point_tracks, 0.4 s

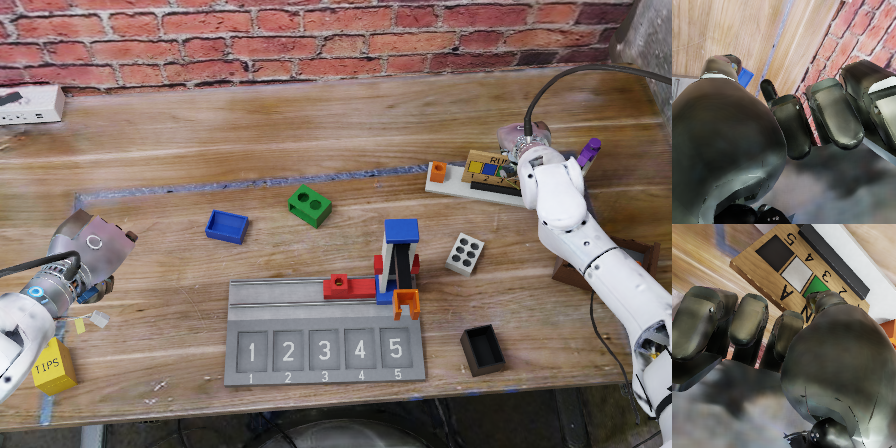R 330 -117 1277, 3 36 93, -19 92 -34, 5, tips 5 -153 239, 4 -164 240, 12 -136 156, 36 -137 149, 50 -146 133. L -329 61 964, -28 19 94, 25 -93 26, 30, tips -41 151 228, -40 190 226, -16 150 130, 6 152 125, 21 164 111. Camera 1134, 0 -50 -87
0: (519.2, 134.7, 1.164)
1: (505.5, 158.7, 1.281)
2: (504.2, 170.0, 1.272)
3: (0.005, -0.153, 0.239)
4: (0.004, -0.164, 0.240)
5: (0.012, -0.136, 0.156)
6: (0.036, -0.137, 0.149)
7: (0.050, -0.146, 0.133)
10: (109.3, 253.6, 0.851)
11: (118.8, 249.4, 0.971)
12: (107.4, 281.2, 0.958)
13: (-0.041, 0.151, 0.228)
14: (-0.040, 0.190, 0.226)
15: (-0.016, 0.150, 0.130)
16: (0.006, 0.152, 0.125)
17: (0.021, 0.164, 0.111)

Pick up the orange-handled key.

0: (518.4, 135.2, 1.166)
1: (505.5, 153.7, 1.286)
2: (502.9, 177.2, 1.268)
3: (-0.001, -0.141, 0.246)
4: (0.001, -0.178, 0.246)
10: (109.2, 253.7, 0.851)
11: (119.1, 248.6, 0.971)
12: (107.1, 282.1, 0.957)
13: (-0.041, 0.152, 0.228)
